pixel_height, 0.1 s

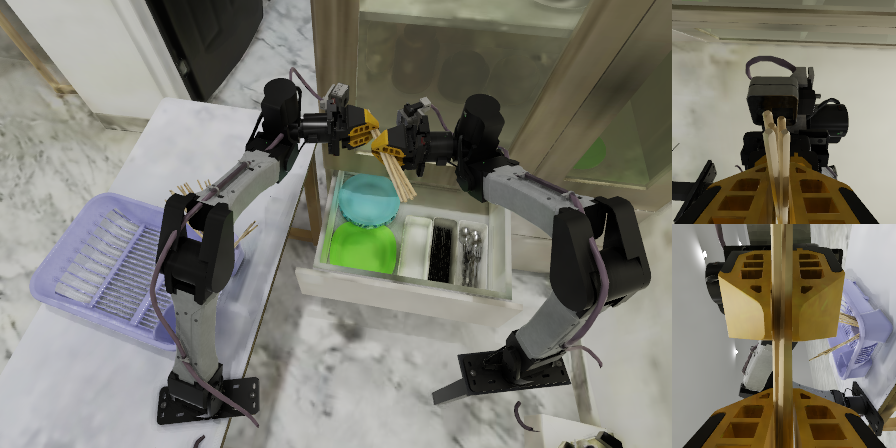R 64 583 474, -100 1 1, 1 100 -4, 7. L 56 585 527, 100 1 2, 1 -100 4, 7. Camera 860, -2 88 47, 100 2 0

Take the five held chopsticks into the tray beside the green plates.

R378143284502503500493 L373126279500500500526
